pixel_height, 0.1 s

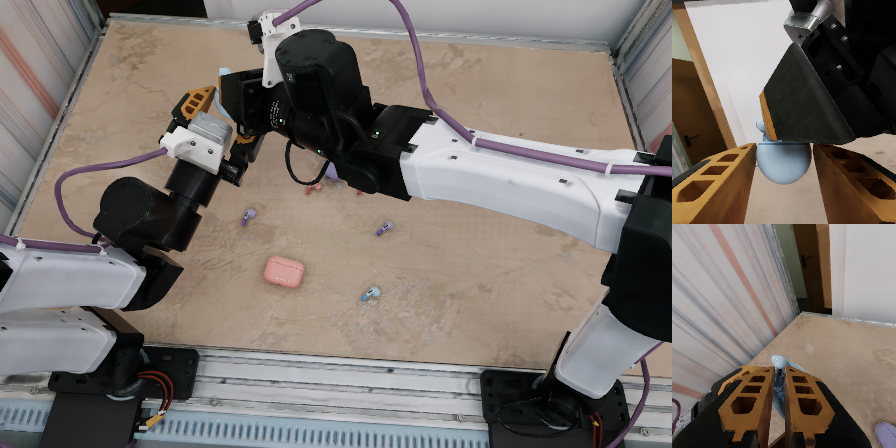R -118 430 437, -70 26 66, 71 38 60, 8. L -125 456 424, 39 -31 87, 91 26 -31, 49. Camera 716, 2 87 48, 100 -2 0

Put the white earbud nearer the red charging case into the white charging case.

R239077297503502501496 L231105261500500500496
